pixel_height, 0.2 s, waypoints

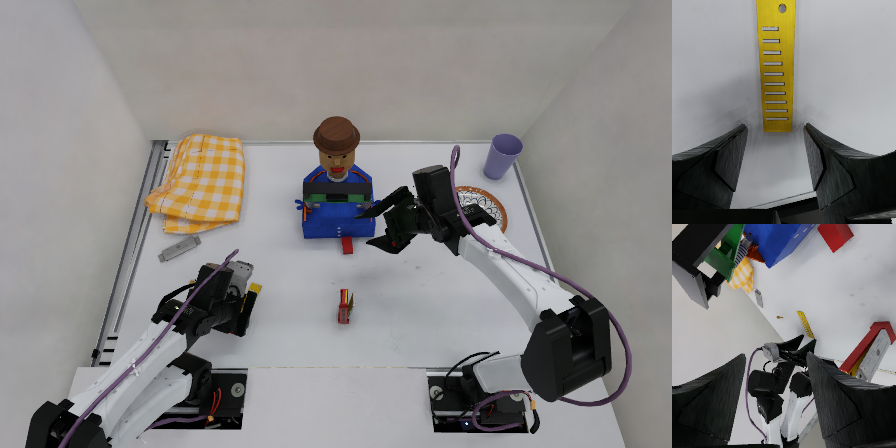R 56 729 444, -60 67 43, 39 72 -58, 61. L -259 911 302, 15 88 45, 95 0 -32, 58. Camera 935, -2 85 53, 100 2 0

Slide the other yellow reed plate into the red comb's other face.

R368228205500500500501 L238315021503502498499
